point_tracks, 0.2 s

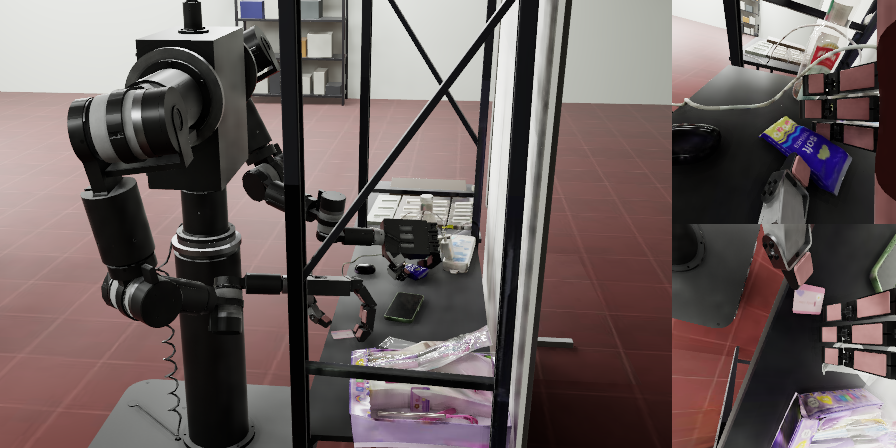R 6 261 1917, 41 35 84, 76 37 -53, 63, tips -26 91 161, -16 155 180, -25 178 157, -22 198 130. L 231 131 2270, 45 89 12, -62 40 -68, 34, tips -25 -98 157, -27 -148 163, -40 -145 120, -38 -164 94. Camera 925, 0 -94 -34
0: (318.0, 315.6, 1.815)
1: (325.9, 320.1, 1.939)
2: (351.2, 334.8, 1.895)
3: (-0.026, 0.091, 0.161)
4: (-0.016, 0.155, 0.180)
5: (-0.025, 0.178, 0.157)
6: (-0.022, 0.198, 0.130)
10: (395.6, 232.3, 2.256)
11: (408.2, 271.9, 2.252)
12: (418.1, 264.0, 2.288)
13: (-0.025, -0.098, 0.157)
14: (-0.027, -0.148, 0.163)
15: (-0.040, -0.145, 0.120)
16: (-0.038, -0.164, 0.094)

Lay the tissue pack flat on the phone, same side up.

0: (318.0, 315.6, 1.816)
1: (326.0, 320.2, 1.938)
2: (351.1, 334.8, 1.895)
3: (-0.026, 0.091, 0.160)
6: (-0.022, 0.199, 0.130)
10: (395.9, 232.0, 2.256)
11: (408.7, 271.3, 2.253)
12: (418.1, 263.8, 2.288)
13: (-0.026, -0.097, 0.157)
15: (-0.041, -0.147, 0.122)
16: (-0.039, -0.165, 0.095)
